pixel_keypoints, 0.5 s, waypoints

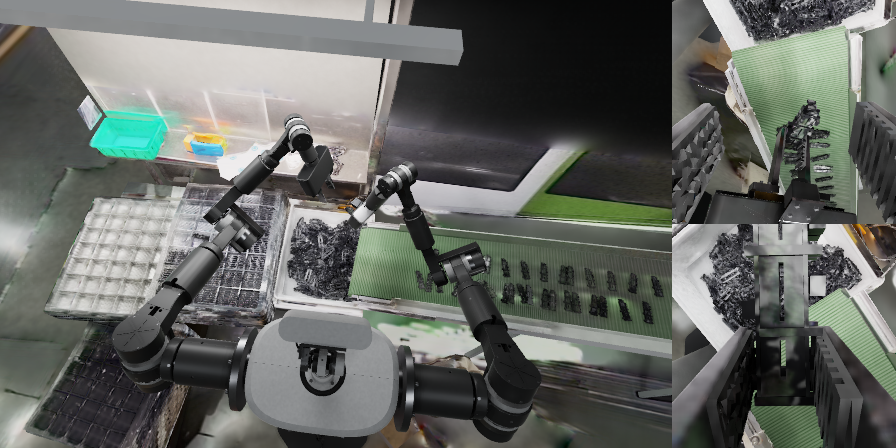R 84 -19 1245, -20 30 93, 68 -64 35, 22. L -31 -104 1188, 29 59 76, 41 -79 46, 55. Camera 1582, 2 -49 -87

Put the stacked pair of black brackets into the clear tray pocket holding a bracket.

R520441451505468453508460449 L479414498495442497487464500
